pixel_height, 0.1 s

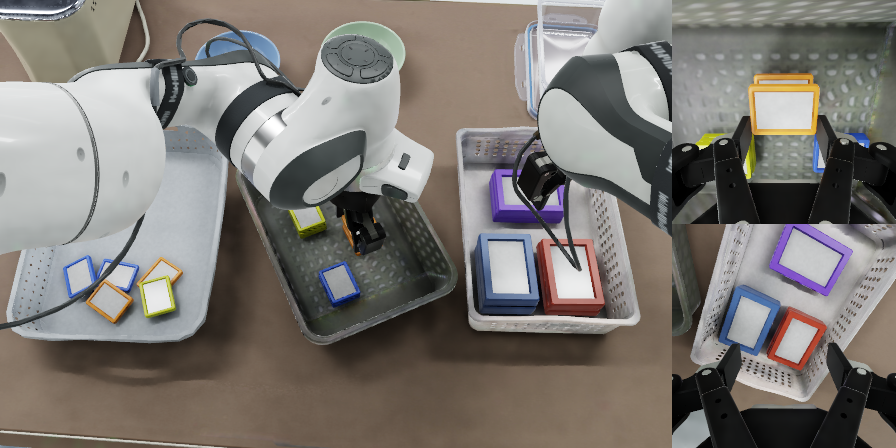R 269 688 423, 1 100 0, 91 0 40, 77. L 15 816 442, 0 100 1, 39 1 -92, 57. Camera 858, -1 88 48, 100 1 0

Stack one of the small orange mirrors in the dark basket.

R564191170500500500500 L353228042500500500485
